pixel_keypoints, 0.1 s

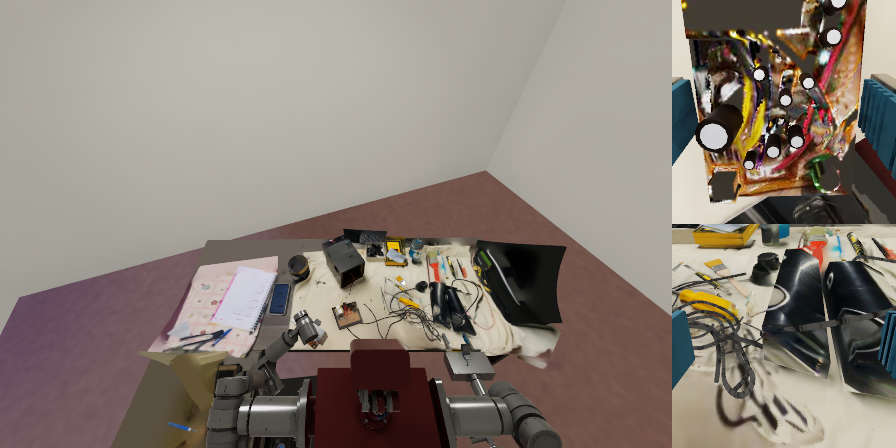R 479 458 1062, -1 -47 89, 100 -2 0, 74. L -94 500 1177, 10 58 81, 82 41 -40, 66. Camera 1242, -2 -68 -74

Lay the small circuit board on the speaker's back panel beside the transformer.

R631709500606668499629667499 L474656491486674493474659489
